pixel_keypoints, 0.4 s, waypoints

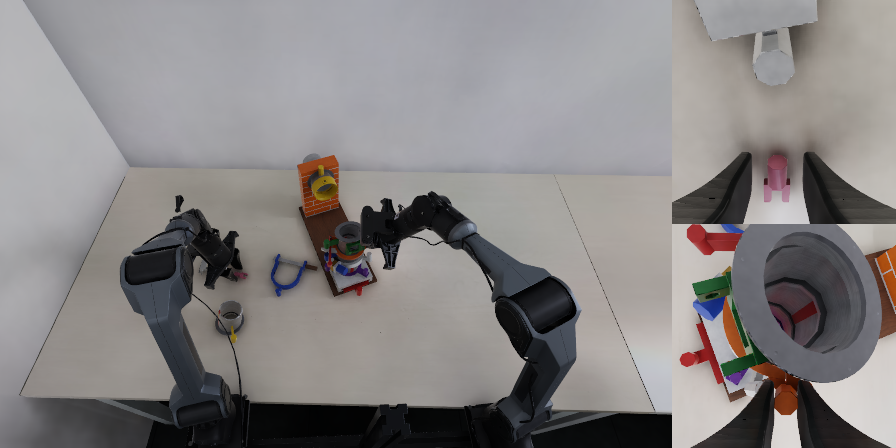R 85 43 908, -44 32 84, 1 -93 36, 13. L -274 130 1020, 26 59 76, 23 -80 55, 29. Camera 929, 0 -57 -82

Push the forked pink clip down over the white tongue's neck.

R564503500535532503535521498 L377535500401567492398576508
